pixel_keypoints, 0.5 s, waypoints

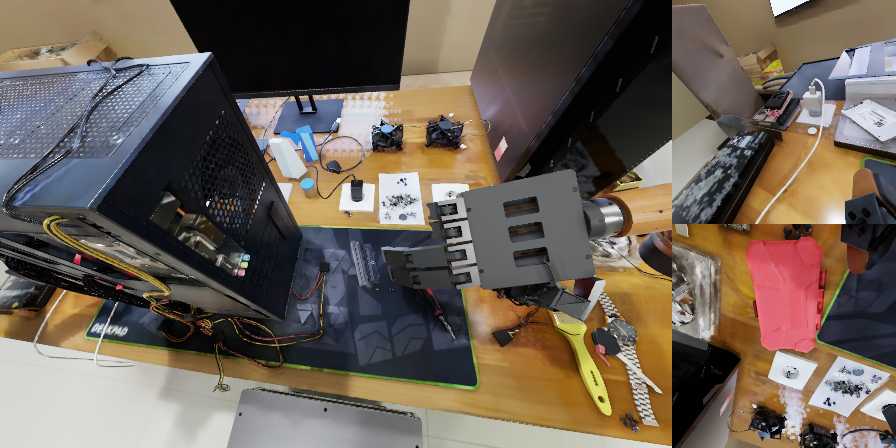R 206 65 420, 15 21 97, 88 41 -22, 125, tips -94 -55 162, -160 -186 138, -137 -210 134, -37 -90 42, -19 -109 35. L -510 -15 543, -32 -11 94, 57 -82 10, 97, tips -95 64 157, -137 165 150, -113 186 147, -37 90 43, -19 109 34. Camera 499, -12 -52 -84

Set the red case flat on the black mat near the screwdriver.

R730503548643495537726532534t500499499i506506505m506506505r500500500l500500499 L241498500294461499263519501t500501499i500500500m500501500r500500500l500500500
